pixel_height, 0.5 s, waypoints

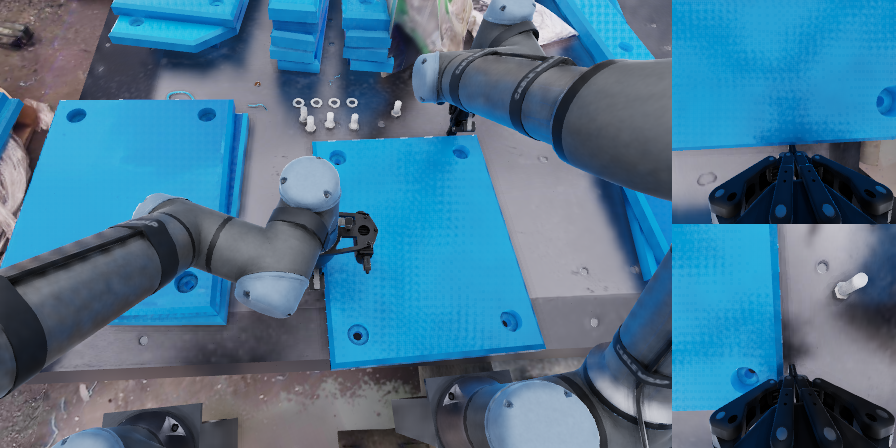R 316 728 587, 0 100 -4, -6 4 100, 0. L 1 721 233, 3 100 -4, 6 -4 -100, 0. Camera 753, 5 91 42, 100 -5 0

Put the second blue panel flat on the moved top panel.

R460110084500500500499 L316257096500500499501
